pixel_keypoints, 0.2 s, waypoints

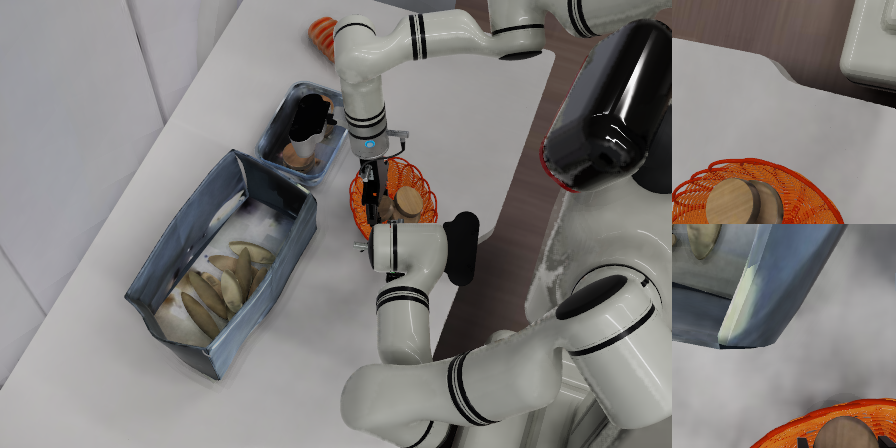R 68 -29 1403, 13 64 76, 22 -77 61, 54. L 94 46 1358, 6 5 100, -10 99 -5, 6. Camera 1227, 0 -52 -86

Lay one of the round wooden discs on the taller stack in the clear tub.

R535395500539494503546452497 L561542500560554500561535500
